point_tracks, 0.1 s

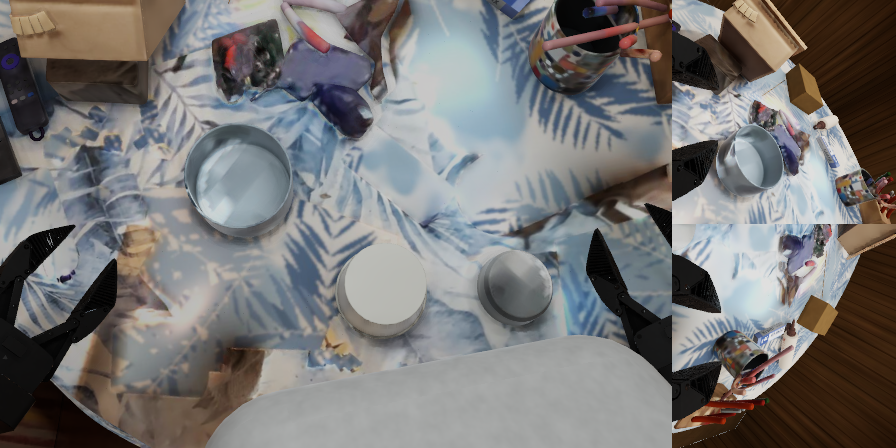R 300 0 721, -21 -81 54, 78 -48 -41, 50. L -259 26 728, 41 -72 56, 65 66 37, 50. Camera 894, 0 -22 -98
0: (680.7, 327.5, 0.656)
1: (593.7, 240.0, 0.736)
2: (657.7, 207.8, 0.707)
10: (12.0, 342.1, 0.660)
11: (115.0, 270.5, 0.741)
12: (62.5, 226.9, 0.715)

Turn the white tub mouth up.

0: (668.9, 333.9, 0.665)
1: (584.2, 246.7, 0.744)
2: (644.3, 214.4, 0.713)
10: (29.8, 344.7, 0.669)
11: (129.4, 272.6, 0.748)
12: (79.9, 230.1, 0.720)
